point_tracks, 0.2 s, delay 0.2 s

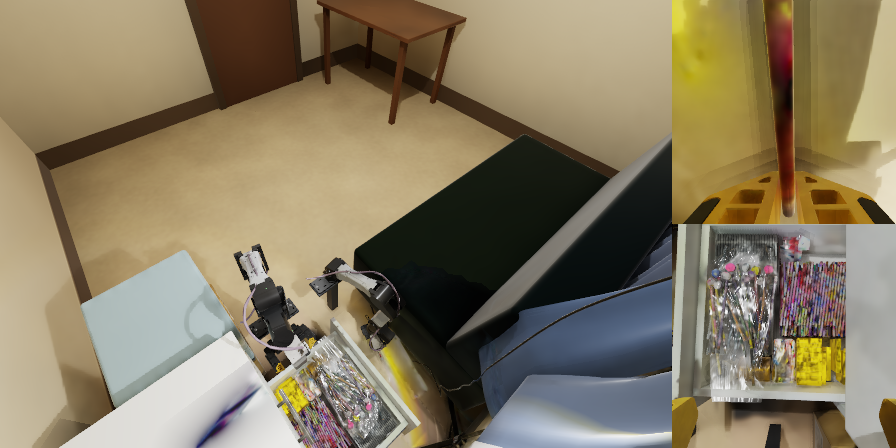R -124 408 967, 31 84 45, -77 50 -40, 94. L 174 566 1622, -6 52 85, -93 29 -25, 6. Camera 1636, 0 -63 -78
0: (281.0, 329.0, 0.913)
1: (310.8, 343.6, 0.990)
2: (280.7, 368.2, 0.944)
10: (373.3, 327.4, 1.519)
11: (367.2, 333.7, 1.619)
12: (371.7, 331.9, 1.625)

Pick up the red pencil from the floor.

10: (374.3, 329.9, 1.517)
11: (369.0, 335.9, 1.617)
12: (372.6, 334.7, 1.621)
